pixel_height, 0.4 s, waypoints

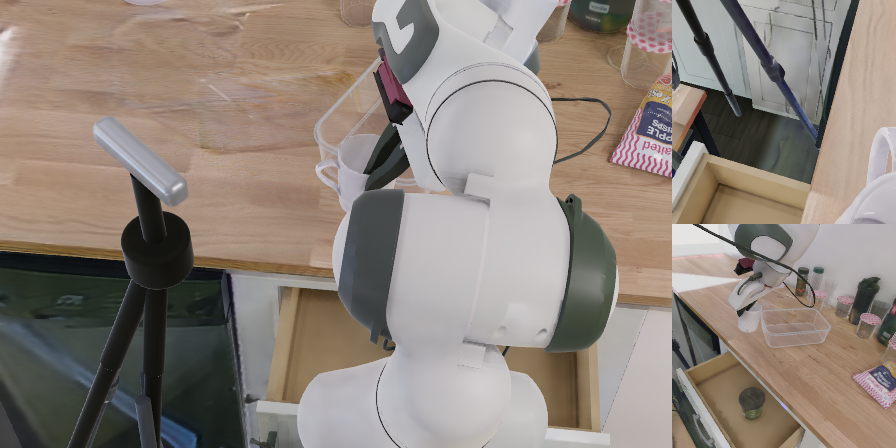R 48 1075 938, -50 86 -11, -22 0 98, 10. Camera 1235, 0 78 63, 100 0 0

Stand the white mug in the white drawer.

R495243141500512496490
